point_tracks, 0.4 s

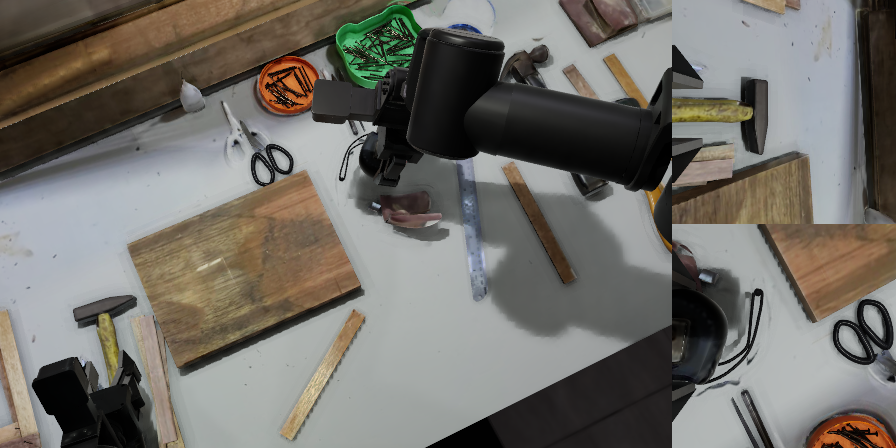R 70 -99 971, -17 26 95, 8 -96 28, 68. L -304 194 895, -23 -45 86, 95 -31 9, 38. Camera 968, 0 -28 -96
0: (406.5, 122.0, 0.857)
1: (382.8, 184.2, 0.959)
2: (386.2, 128.0, 0.983)
10: (102.1, 433.3, 0.791)
11: (129.4, 361.7, 0.898)
12: (87.0, 376.0, 0.892)

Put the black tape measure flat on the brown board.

0: (379.3, 158.1, 0.841)
1: (359.9, 212.1, 0.946)
2: (359.8, 165.9, 0.965)
10: (101.9, 433.0, 0.791)
11: (129.2, 361.5, 0.898)
12: (87.0, 375.8, 0.892)
